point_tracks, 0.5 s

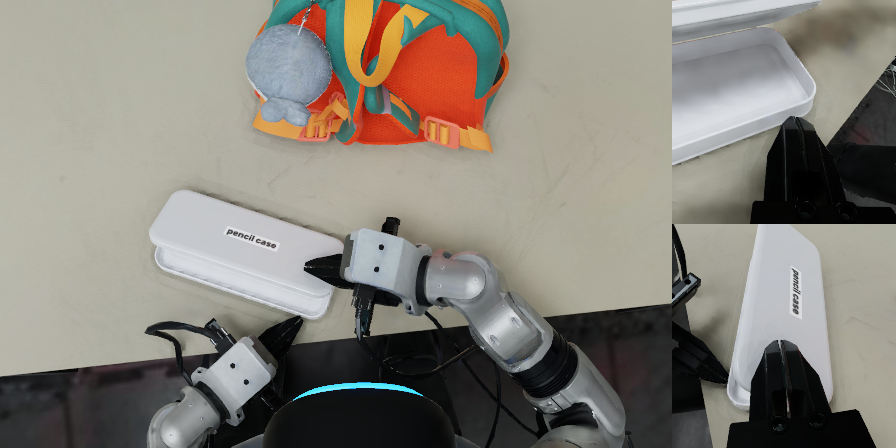R -21 45 842, -89 -8 45, 18 -97 19, 0. L -46 111 894, 66 -58 48, 70 71 -12, 0. Camera 914, 0 -17 -99
0: (424.5, 280.5, 0.788)
1: (313.4, 277.6, 0.840)
2: (316.9, 258.7, 0.844)
10: (213.1, 400.1, 0.837)
11: (300.0, 332.2, 0.893)
12: (287.4, 319.1, 0.895)

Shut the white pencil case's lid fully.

0: (415.6, 300.1, 0.813)
1: (308.3, 295.9, 0.865)
2: (311.6, 277.3, 0.869)
10: (213.4, 400.9, 0.836)
11: (300.1, 332.9, 0.893)
12: (287.5, 319.8, 0.895)
